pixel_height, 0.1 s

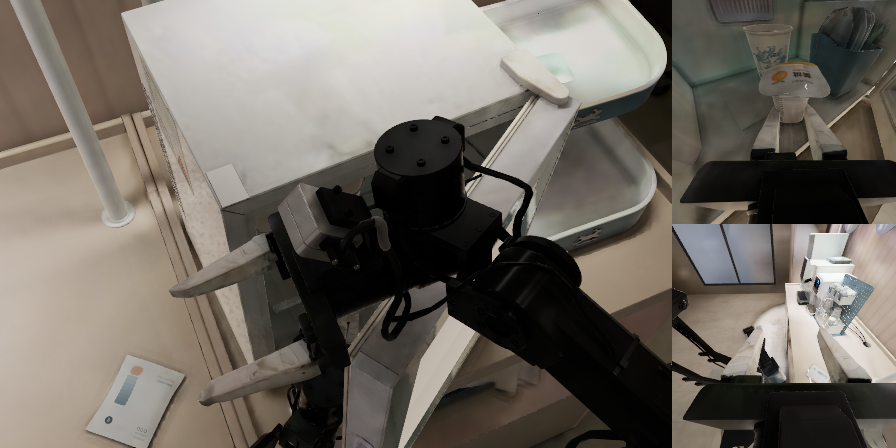R -95 445 216, -92 13 -36, -36 0 93, 73. L 10 889 468, 17 15 97, 98 0 -18, 35. Camera 956, 0 82 58, 100 -1 0

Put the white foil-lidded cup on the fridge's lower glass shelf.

R200338511500500500501 L337315065499499500493
